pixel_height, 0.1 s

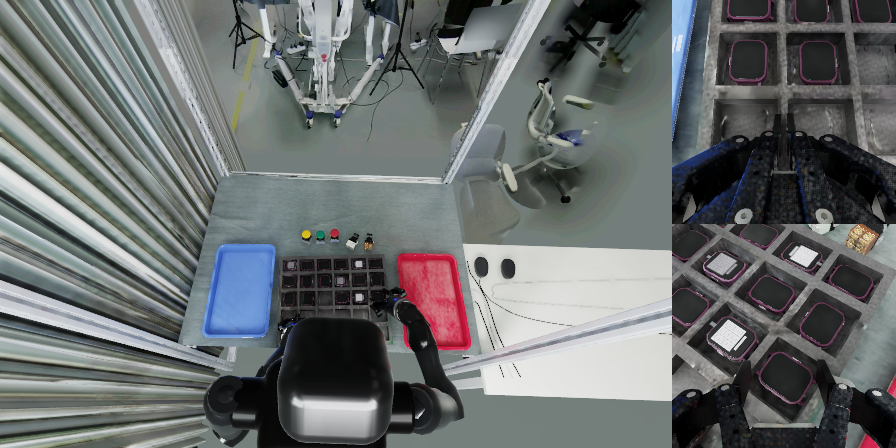R 178 1228 351, -38 77 51, 81 0 59, 62. L -133 1242 271, -1 82 58, 100 0 2, 8. Camera 1283, 1 88 48, 100 -1 0

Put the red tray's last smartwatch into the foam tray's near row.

R381294084502509501508 L298318040500500500523
